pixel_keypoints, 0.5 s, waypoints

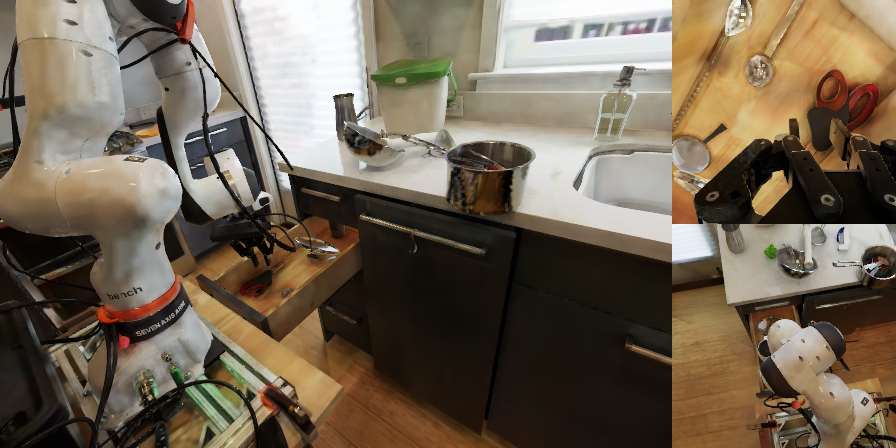R -220 113 985, 21 84 50, -97 14 19, 32. Camera 366, -13 -86 -50

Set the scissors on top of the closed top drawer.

R413529507430580505417578508
